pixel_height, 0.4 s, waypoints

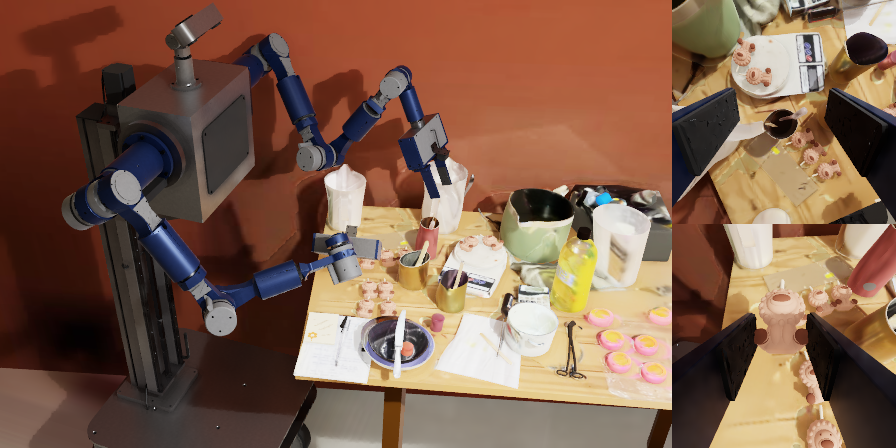R 45 1170 1591, 14 64 76, 98 0 -18, 35. L 267 1057 1713, 36 91 -21, -50 0 -86, 65. Camera 1286, 0 56 83, 100 0 0

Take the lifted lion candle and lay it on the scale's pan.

R354247124499500501493 L440187229500500500499
